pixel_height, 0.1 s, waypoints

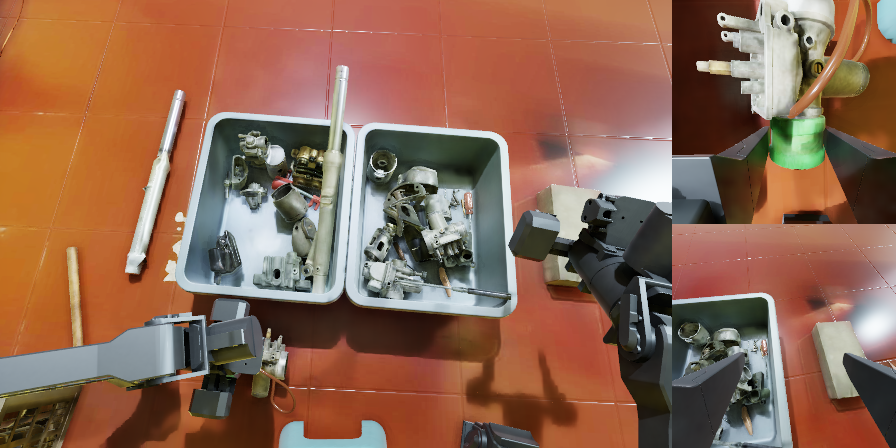R 342 506 173, 16 67 73, 98 0 -22, 85. L -178 729 -18, 18 98 -10, -10 -8 -99, 39. Camera 784, 1 95 32, 100 -1 0

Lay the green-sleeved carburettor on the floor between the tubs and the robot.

R568223279500500500500 L240358038500500500527
